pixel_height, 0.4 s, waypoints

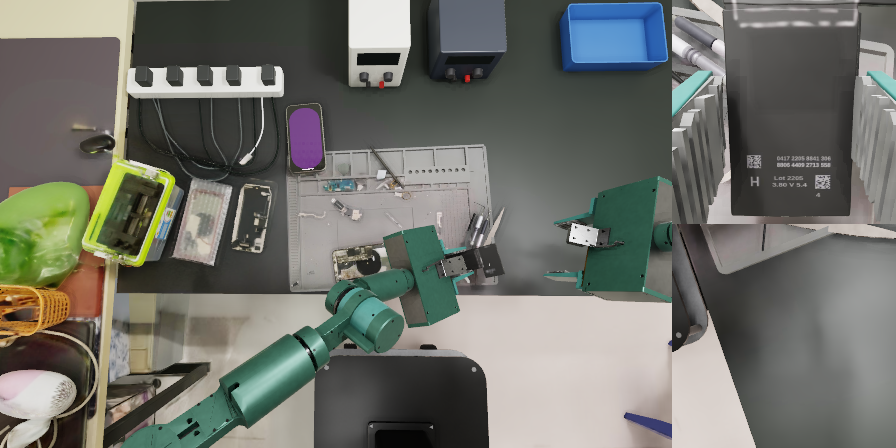R 342 654 44, -26 96 -3, 30 11 95, 80. L 208 748 28, 72 66 19, 26 0 -97, 37. Camera 814, -3 99 13, 100 3 0

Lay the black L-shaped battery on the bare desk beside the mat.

R512261122507453500500 L461264067499500500489
